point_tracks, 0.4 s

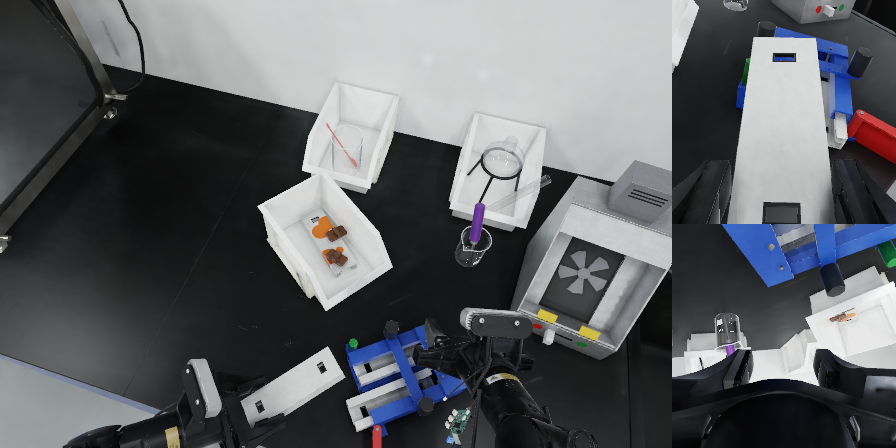R 171 154 652, -14 -33 93, -98 -7 -17, 49. L -100 259 649, 85 -11 52, 47 62 -63, 47. Camera 790, 1 -54 -84
0: (491.9, 384.7, 0.540)
1: (475.4, 330.3, 0.658)
2: (431.1, 328.9, 0.646)
10: (182.4, 430.9, 0.586)
11: (276.1, 423.1, 0.628)
12: (258.9, 382.6, 0.670)

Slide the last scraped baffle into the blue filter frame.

0: (519.3, 405.0, 0.529)
1: (487.0, 358.0, 0.653)
2: (444.8, 370.5, 0.638)
10: (176.8, 449.5, 0.601)
11: (259.2, 436.7, 0.668)
12: (255.3, 420.7, 0.680)
